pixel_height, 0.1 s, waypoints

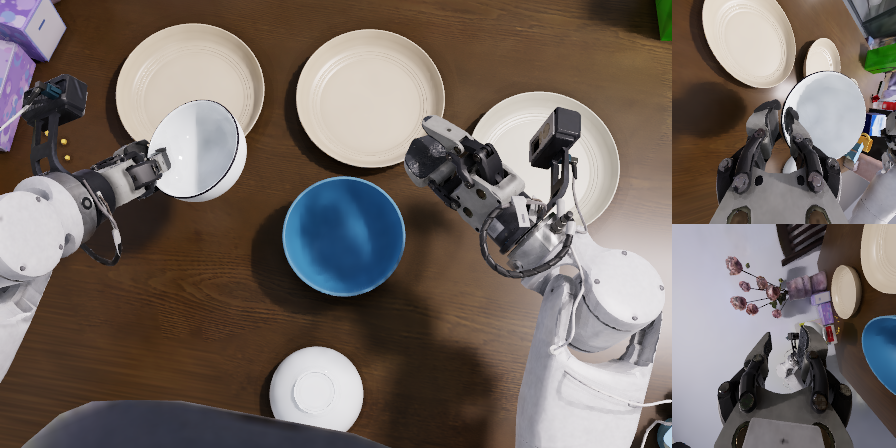R 93 789 298, -67 3 74, -18 96 -21, 36. L -202 868 296, 40 72 57, 84 -54 9, 4. Camera 1025, 0 97 25, 100 0 0

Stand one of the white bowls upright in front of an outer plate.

R426135236500500500499 L110196125506501538496
